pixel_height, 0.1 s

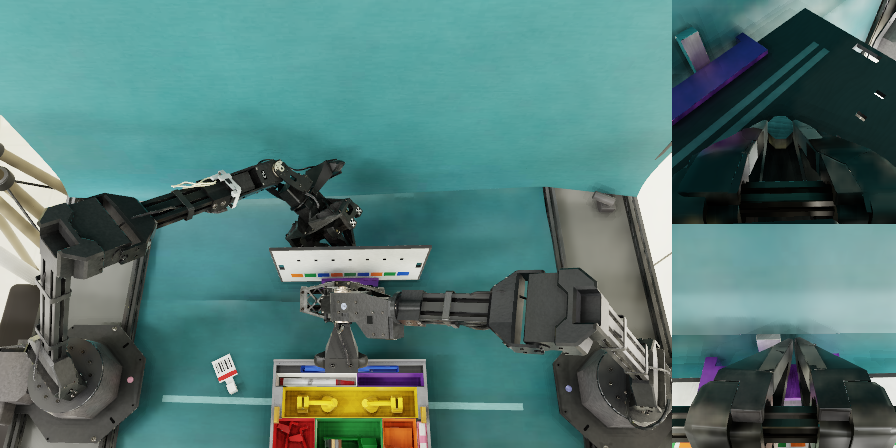R -12 1018 320, 0 93 37, -100 -1 2, 0. L 5 923 366, 63 62 -47, 70 -72 -1, 17. Camera 1031, -2 91 42, 100 2 0

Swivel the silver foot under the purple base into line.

R351299017500499500500 L347254104500499502483
